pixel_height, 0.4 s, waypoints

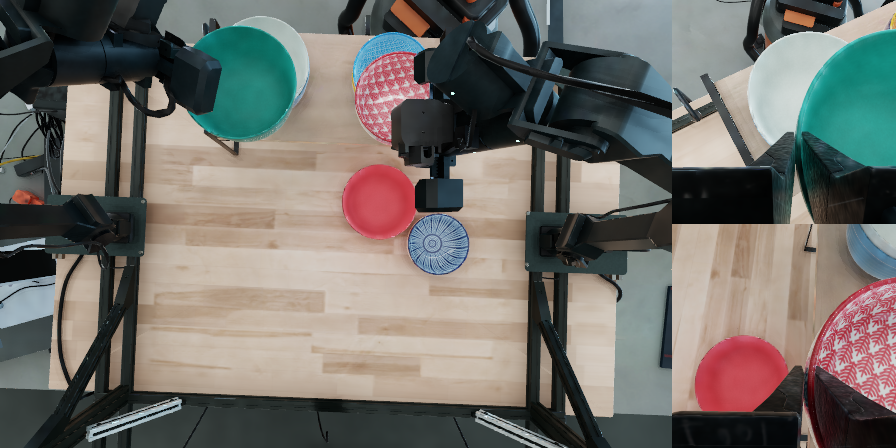R 83 496 122, -53 84 5, -2 -7 100, 5. L -193 466 231, 37 83 41, 85 -13 -52, 4. Camera 799, -1 100 2, 100 1 0

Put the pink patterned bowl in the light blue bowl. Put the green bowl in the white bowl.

R395109289500505499495 L201028309500484500496
